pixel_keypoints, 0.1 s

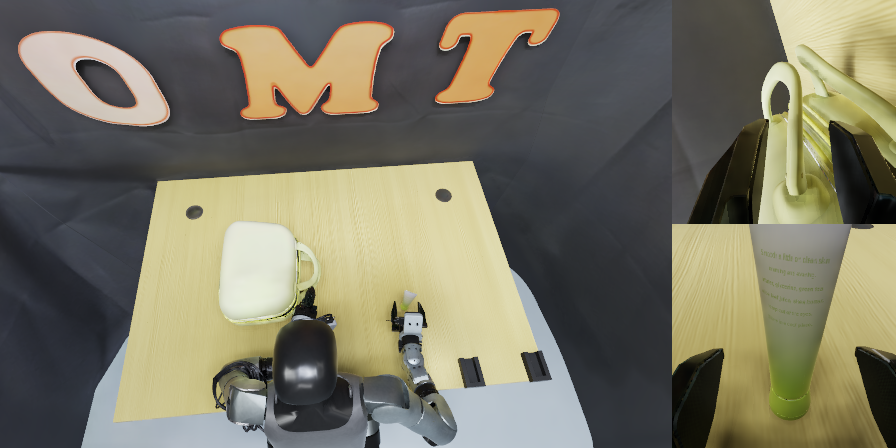R 214 245 1144, 3 -75 66, 100 4 -1, 65. L -76 200 1101, 14 -68 72, -32 66 68, 29. Camera 1156, 1 -51 -86

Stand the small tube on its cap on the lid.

R574676504555618503585620504 L464658496471612499476596493
